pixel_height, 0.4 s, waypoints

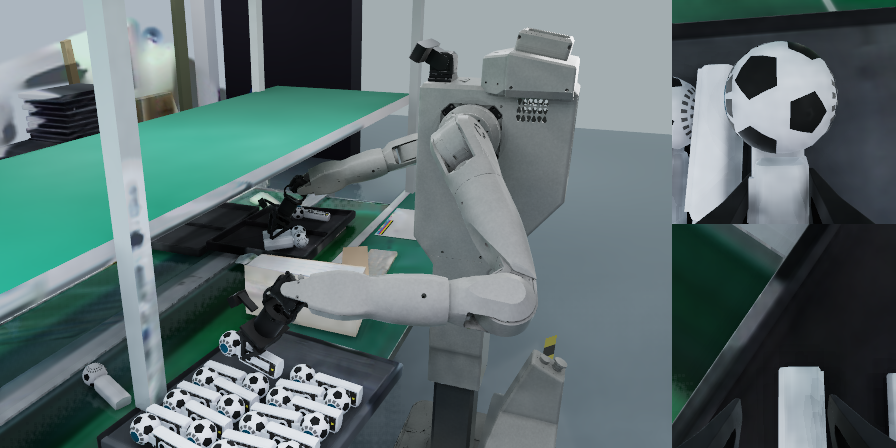R -238 823 2147, -53 84 -13, -23 1 97, 48. L -194 742 1208, -48 83 30, 53 1 85, 29. Camera 903, 0 34 94, 100 0 0

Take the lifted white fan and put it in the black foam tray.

R285221151463501516501 L271304215538517505471
